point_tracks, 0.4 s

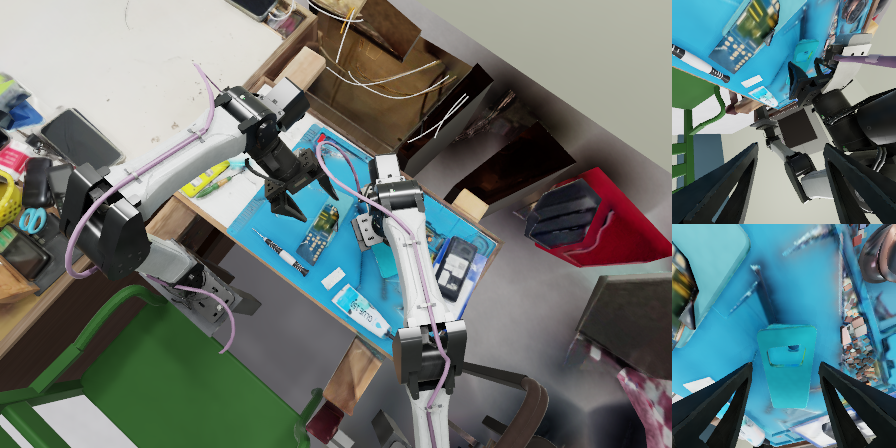R 95 23 955, -3 27 96, 95 -29 11, 67. L -33 -33 801, 57 63 53, 81 -53 -23, 66. Camera 963, 0 -24 -97
0: (387.9, 219.4, 0.839)
1: (360.9, 240.8, 0.950)
2: (398.8, 228.9, 0.960)
10: (275.3, 158.6, 0.737)
11: (336.9, 192.5, 0.791)
12: (298.7, 218.4, 0.811)

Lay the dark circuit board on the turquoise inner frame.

0: (401.2, 225.9, 0.797)
1: (365.5, 240.4, 0.908)
2: (406.5, 233.8, 0.921)
10: (282.6, 176.8, 0.753)
11: (336.1, 210.5, 0.823)
12: (295.7, 224.0, 0.851)
